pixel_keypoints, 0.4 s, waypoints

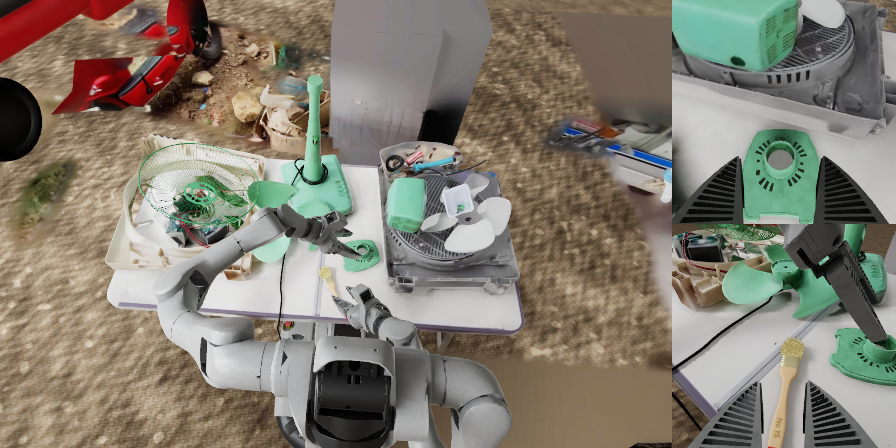R 19 223 1304, -45 -19 87, 82 -47 32, 44. L 58 71 1389, 63 24 74, 31 80 -52, 80. Camera 1293, 2 -54 -84

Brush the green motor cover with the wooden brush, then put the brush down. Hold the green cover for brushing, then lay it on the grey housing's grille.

R522626526494615523512597525 L500524522527555520516515522
